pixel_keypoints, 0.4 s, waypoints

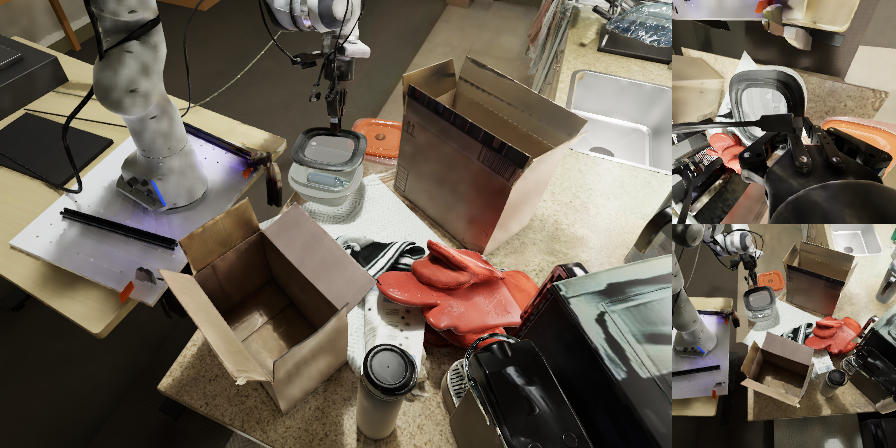R -1 -249 1114, -6 92 39, 22 -37 90, 23. Camera 845, 0 -64 -77

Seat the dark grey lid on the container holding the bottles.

R503286495497359504498358485
